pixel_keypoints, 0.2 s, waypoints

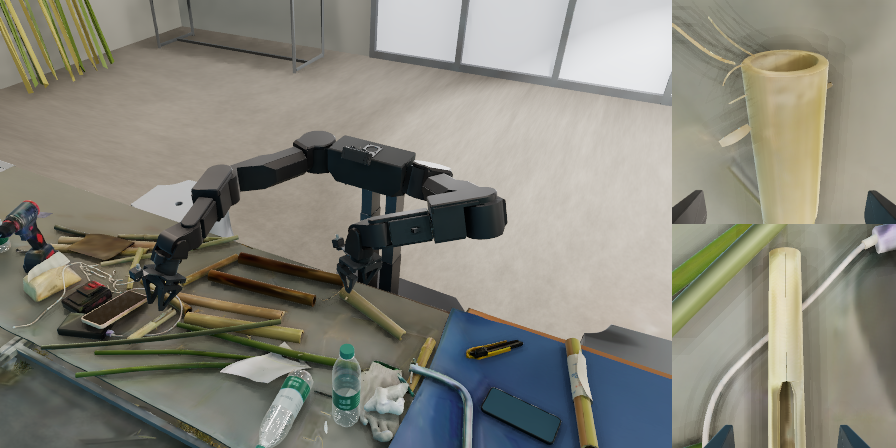R -473 209 1444, -31 94 16, -79 -34 51, 42. L 58 167 1505, -8 86 50, 75 -28 60, 64. Base. Camera 1059, 0 -83 -56

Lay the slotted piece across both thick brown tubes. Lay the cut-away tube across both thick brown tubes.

R336568511330637513318624510 L526548502533594504509611500 B500500501
